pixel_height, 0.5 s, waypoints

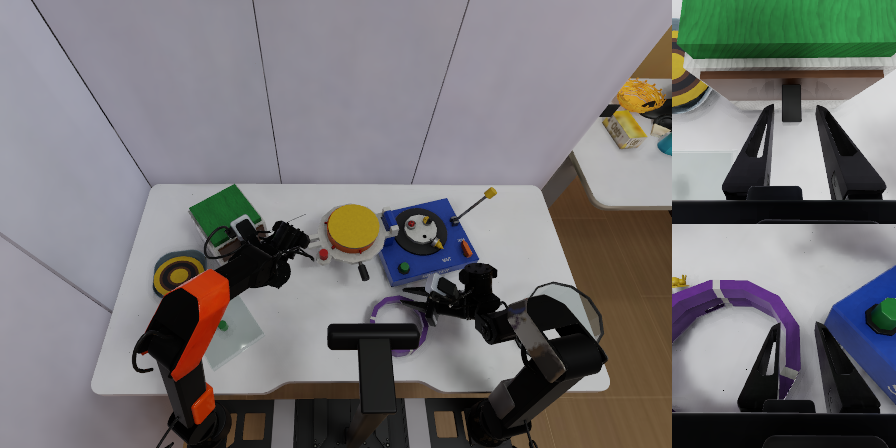R 187 889 348, -85 42 31, 34 -1 94, 28. L -195 825 444, -45 65 62, 80 -1 60, 33. Camera 943, 2 85 53, 100 -2 0

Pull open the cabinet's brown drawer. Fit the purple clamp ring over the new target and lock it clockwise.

R405298046498500500472 L248248114499500501467
